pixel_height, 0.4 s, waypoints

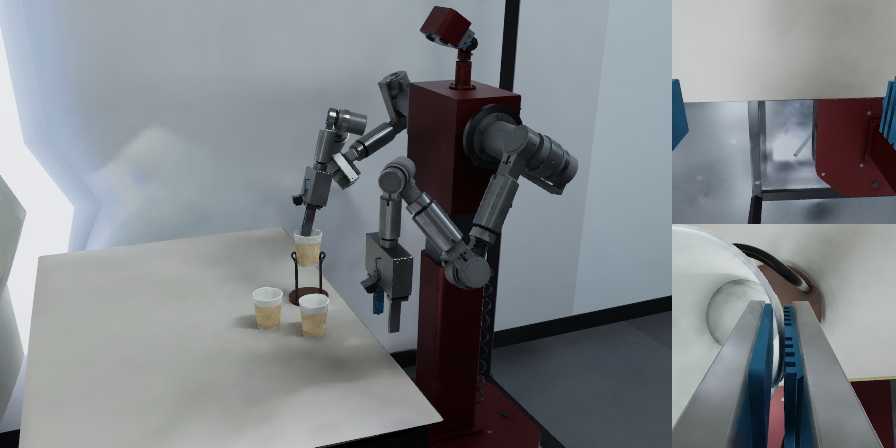R -78 685 1818, -22 95 -22, -21 18 96, 4. L 105 724 1417, -1 100 2, -33 -3 94, 74. Camera 857, 0 34 94, 100 0 0

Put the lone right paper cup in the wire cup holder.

R306241147500500500497
